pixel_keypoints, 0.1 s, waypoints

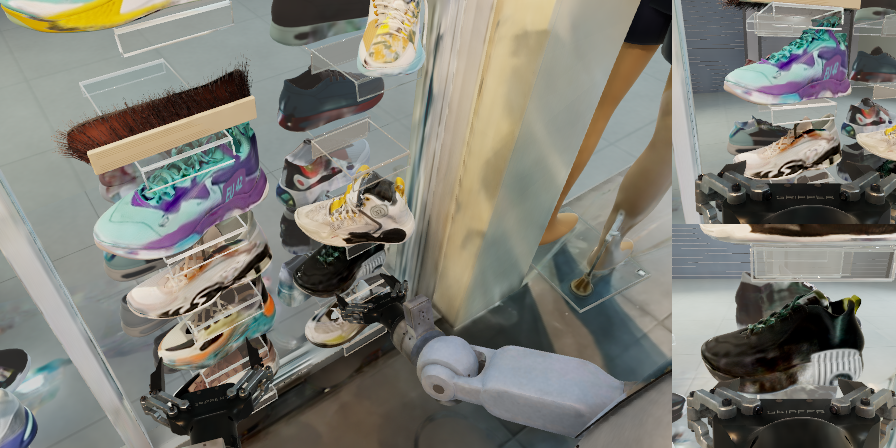R 44 121 1107, -46 -37 81, 88 -34 34, 103. L -167 156 689, -27 -51 82, 96 -19 20, 103. Camera 1294, 0 -71 -70

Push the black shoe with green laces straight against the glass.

R521647467475610490534591472 L377797500418667500320700501
